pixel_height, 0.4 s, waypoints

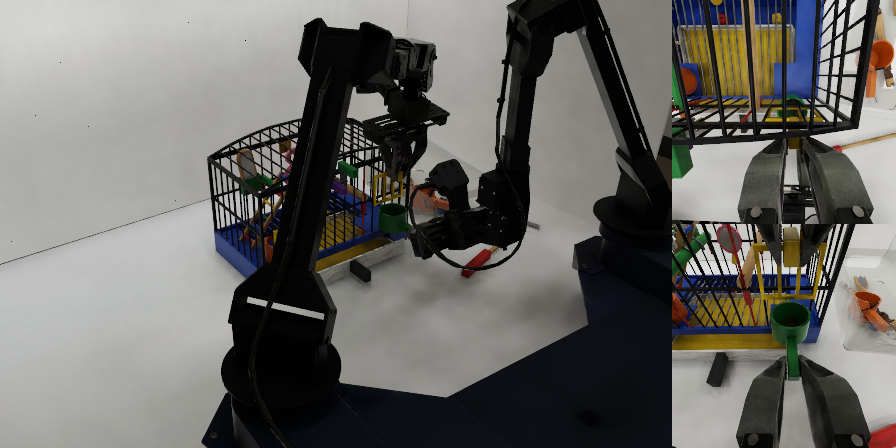R 136 602 1015, -51 44 74, 82 -1 57, 11. L 105 504 1052, -8 99 11, 81 0 59, 12. Camera 668, 0 50 87, 100 0 0

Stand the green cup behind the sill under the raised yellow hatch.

R404229062501500500489 L399172163500500500488
